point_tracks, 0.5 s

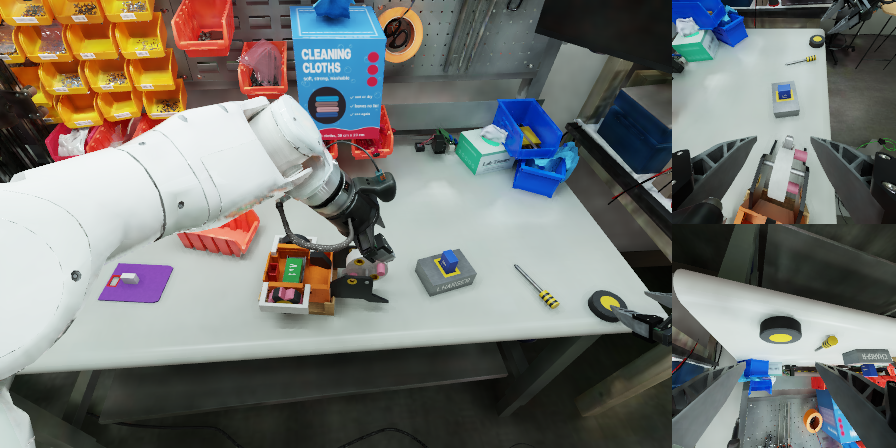R 551 139 675, -27 -18 95, -94 24 -22, 83. L 85 30 655, 57 45 69, 18 75 -63, 62. Camera 658, 0 -69 -73
0: (719.3, 329.7, 0.562)
1: (658.2, 292.2, 0.687)
2: (615.3, 308.3, 0.664)
10: (346.9, 208.4, 0.572)
11: (390.2, 259.5, 0.629)
12: (378.2, 223.4, 0.681)

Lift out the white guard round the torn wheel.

0: (719.1, 329.6, 0.562)
1: (658.1, 292.1, 0.687)
2: (615.1, 308.3, 0.664)
10: (309.4, 208.6, 0.557)
11: (351.5, 265.0, 0.615)
12: (345.1, 227.1, 0.667)
